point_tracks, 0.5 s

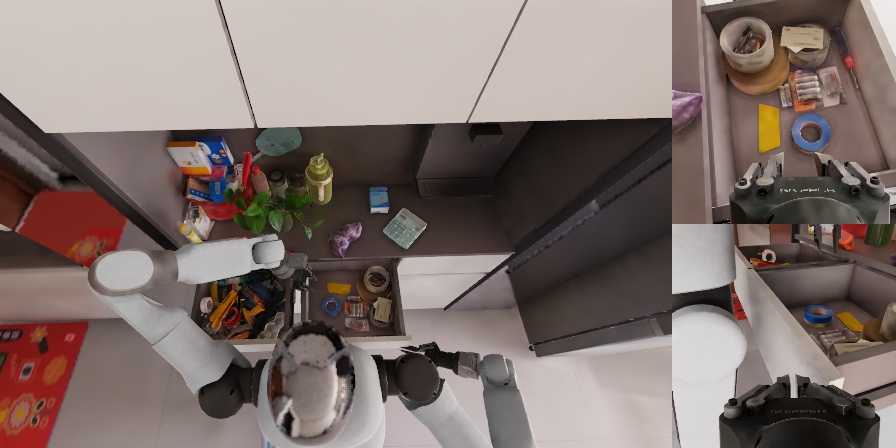R 230 434 1074, -84 -2 55, 31 -84 45, 7. L -75 222 1109, 43 48 77, -14 87 -47, 35. Camera 1327, 0 -48 -88
0: (437.7, 358.0, 1.008)
1: (401.7, 353.2, 1.068)
2: (403.3, 345.4, 1.080)
10: (297.6, 274.1, 1.017)
11: (313.7, 293.7, 1.096)
12: (316.4, 278.7, 1.122)

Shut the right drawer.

0: (434.3, 358.0, 1.020)
1: (398.8, 353.2, 1.080)
2: (400.4, 345.6, 1.091)
10: (296.1, 273.7, 1.010)
11: (312.3, 293.6, 1.088)
12: (315.1, 278.4, 1.115)
